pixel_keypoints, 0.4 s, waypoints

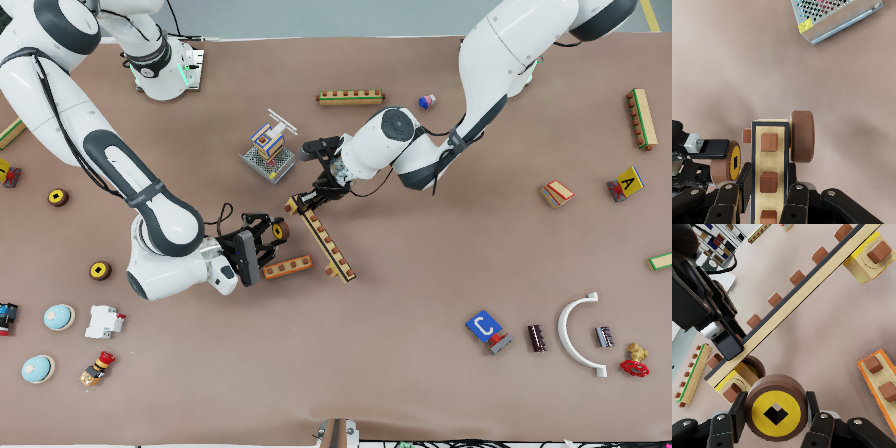R -140 16 1002, 70 -30 64, 10 94 33, 52. L -72 -39 992, -52 40 75, 70 -29 65, 31. Camera 1038, -2 -35 -94

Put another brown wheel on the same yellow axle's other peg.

R403515495444483503446501489 L496442501475475491468478511
